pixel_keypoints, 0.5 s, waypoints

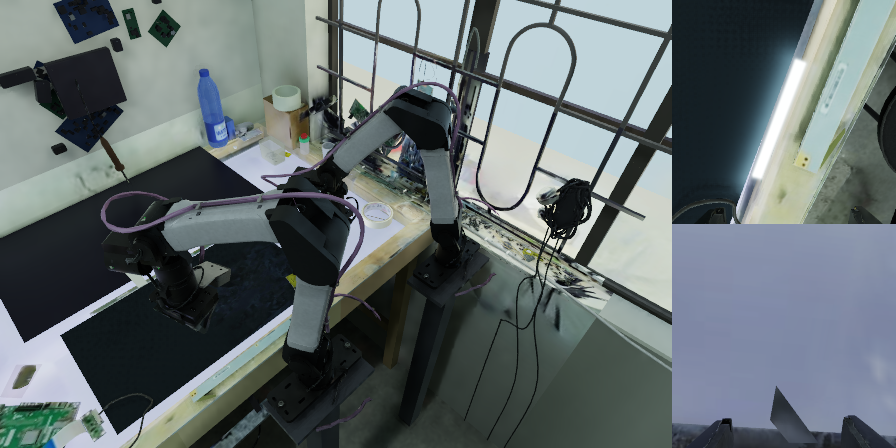R -12 46 1175, -2 72 69, 62 -53 58, 36. L -265 185 822, 0 73 68, 90 29 -32, 39. Camera 856, 0 -73 -69

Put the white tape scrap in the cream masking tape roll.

R495477504490534507501521501 L344586500373657499346638501
